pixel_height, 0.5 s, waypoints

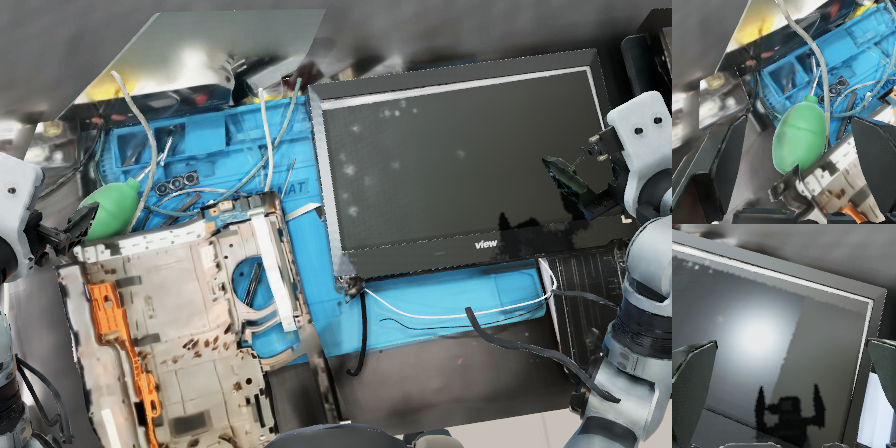R 253 795 284, -39 64 67, 88 4 47, 82. L -270 793 228, 31 66 69, 91 -1 -40, 60. Camera 928, 0 97 25, 100 0 0

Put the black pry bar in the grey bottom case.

L169184080459557529455
